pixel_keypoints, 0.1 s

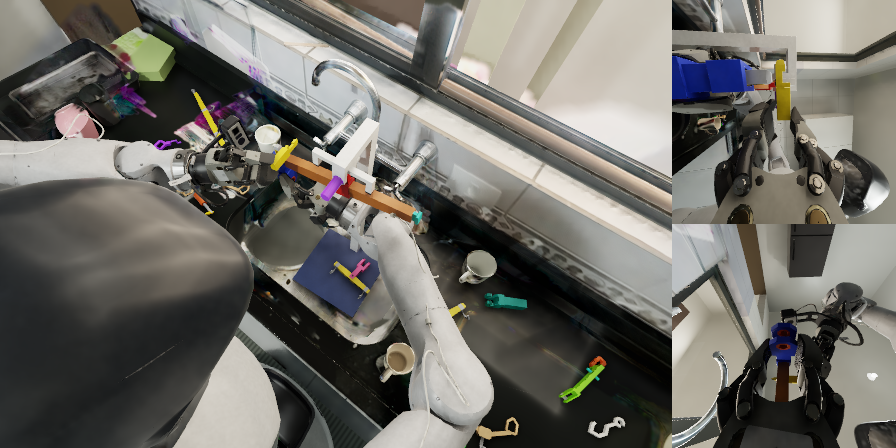R -102 -107 795, -84 -53 13, -53 76 -38, 35. L -119 -111 691, 99 -4 -15, -15 -51 -85, 17. Camera 931, 0 -45 -89

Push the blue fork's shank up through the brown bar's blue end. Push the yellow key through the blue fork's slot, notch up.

R501468503460413501448435506 L366432488425423500428432479
